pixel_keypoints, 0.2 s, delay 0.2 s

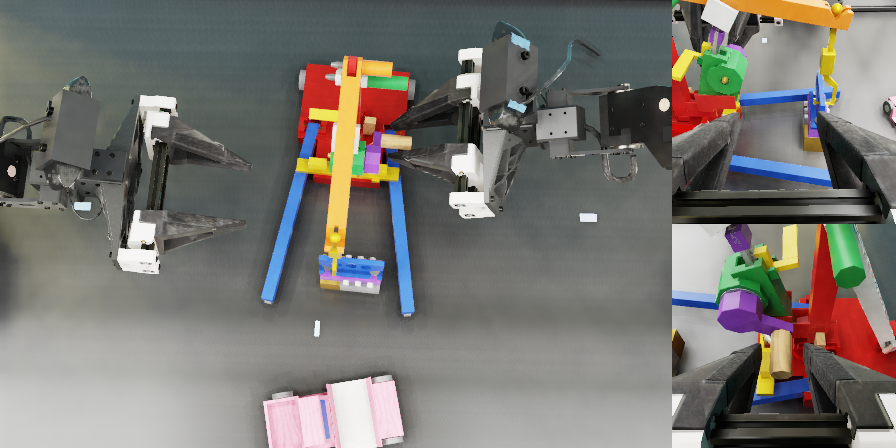R 63 -81 741, -90 3 44, 10 -96 27, 28. L -90 -27 687, 99 10 13, -6 96 -29, 50. Camera 780, -1 -27 -96

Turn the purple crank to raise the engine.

R688359500563398503565352497 L264434500397514499404398501
